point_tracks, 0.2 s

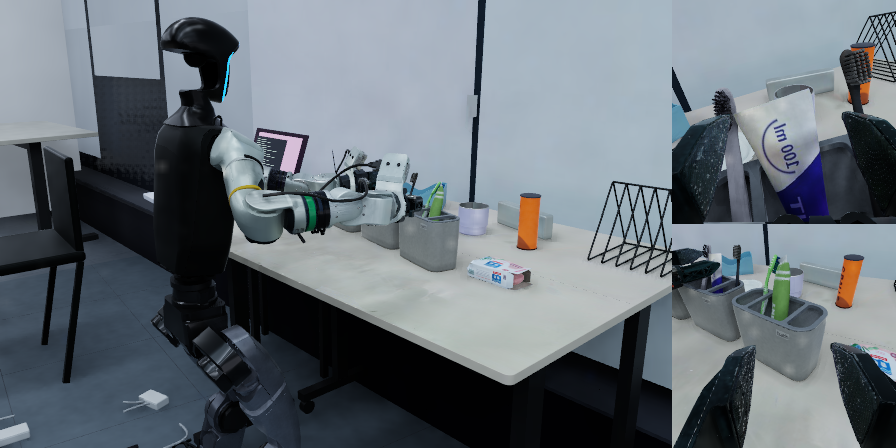R 137 -41 1183, 44 -9 89, 89 13 -43, 45. L 130 -107 1516, 96 -11 26, 28 37 -88, 65. Camera 450, -1 -96 -27
0: (384.6, 206.8, 1.076)
1: (392.4, 200.5, 1.197)
2: (424.4, 204.3, 1.169)
10: (342.1, 184.8, 1.485)
11: (395.6, 185.5, 1.479)
12: (383.0, 174.8, 1.554)

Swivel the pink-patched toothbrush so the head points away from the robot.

0: (384.7, 206.7, 1.076)
1: (392.3, 200.4, 1.197)
2: (424.5, 204.3, 1.169)
10: (342.0, 185.2, 1.483)
11: (395.7, 186.2, 1.475)
12: (383.3, 175.0, 1.551)
